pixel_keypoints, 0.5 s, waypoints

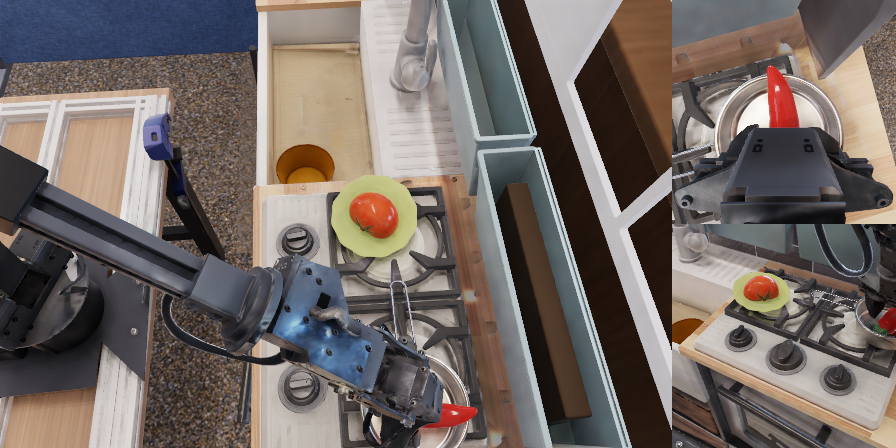R 63 161 433, 31 49 82, -20 87 -45, 37. Camera 515, 0 -45 -89

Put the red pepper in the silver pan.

R470671334530690376517793375
